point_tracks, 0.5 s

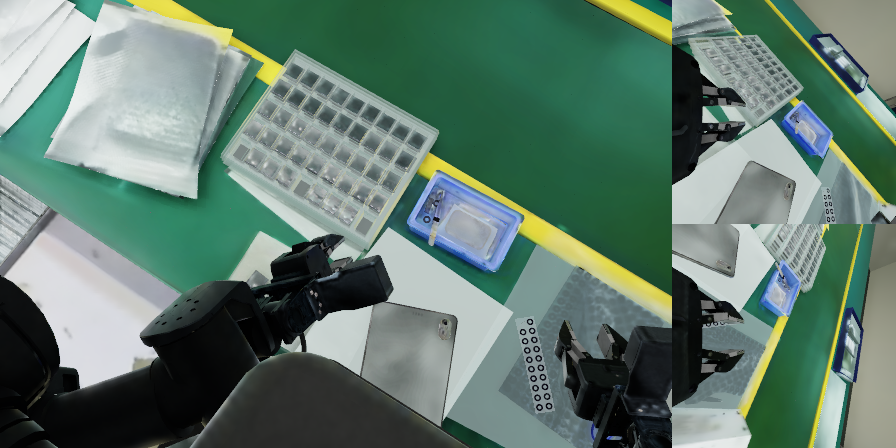R 328 147 771, 7 -50 87, 100 9 -3, 43. L 0 41 811, 39 -32 87, 35 92 18, 24. Camera 899, 0 -23 -97
0: (616.5, 405.7, 0.667)
1: (561.0, 333.8, 0.772)
2: (609.3, 338.2, 0.770)
10: (297.5, 289.7, 0.707)
11: (341.6, 268.4, 0.815)
12: (330.4, 239.2, 0.807)

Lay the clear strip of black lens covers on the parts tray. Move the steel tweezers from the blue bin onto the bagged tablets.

0: (592.9, 430.0, 0.701)
1: (530.9, 370.6, 0.810)
2: (575.0, 365.7, 0.812)
10: (378.5, 271.3, 0.709)
11: (417.6, 245.1, 0.811)
12: (389.5, 230.2, 0.819)
